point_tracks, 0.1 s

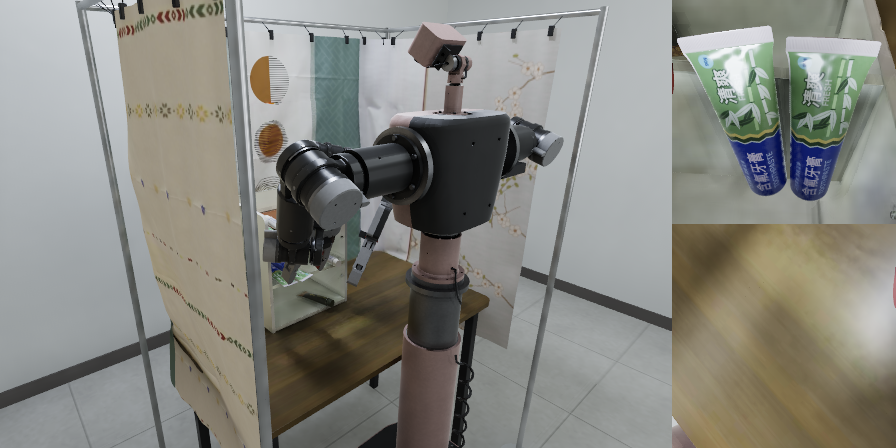R 58 186 1390, -40 92 -1, 12 7 99, 106. L -101 146 1298, -30 74 61, -73 23 -64, 106. Camera 805, 0 -94 -34
0: (368.2, 247.2, 1.392)
1: (352.0, 282.0, 1.328)
2: (354.9, 279.4, 1.453)
10: (313.5, 244.0, 1.225)
11: (286.6, 278.2, 1.257)
12: (318.7, 265.6, 1.338)

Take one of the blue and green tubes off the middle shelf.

0: (369.5, 249.8, 1.393)
1: (356.2, 285.3, 1.324)
2: (352.6, 281.0, 1.450)
